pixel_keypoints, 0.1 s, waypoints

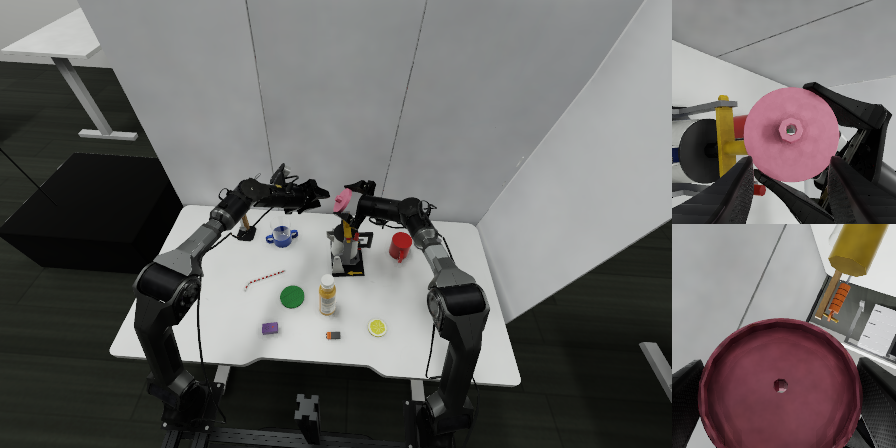R 24 -66 891, -76 -19 62, -39 90 -20, 80. L -44 -71 845, 76 -1 65, 57 -48 -67, 41. Camera 938, 3 -63 -77

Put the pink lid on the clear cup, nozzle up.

R541476494511448491501486492 L448459503490454504481469498
